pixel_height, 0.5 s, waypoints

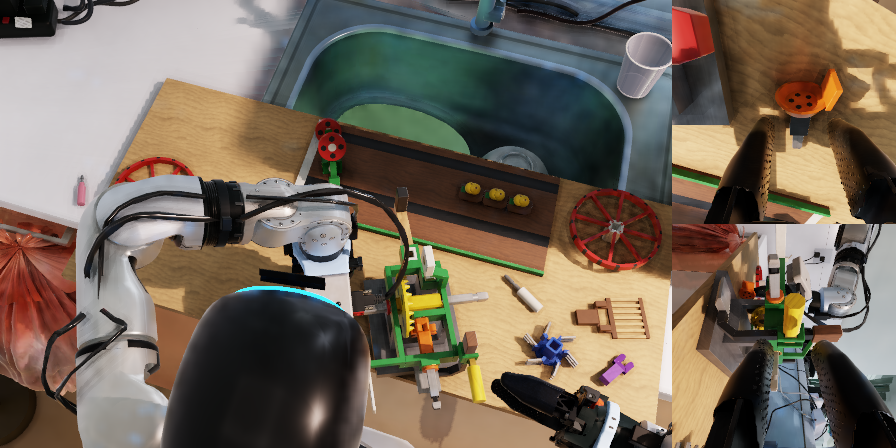R 179 756 215, -89 0 45, -1 -100 -2, 27. L -14 818 361, 1 100 0, -99 1 -11, 36. Camera 860, 0 88 47, 100 0 0

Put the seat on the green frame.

R508387103500500500501 L324287029500501500464
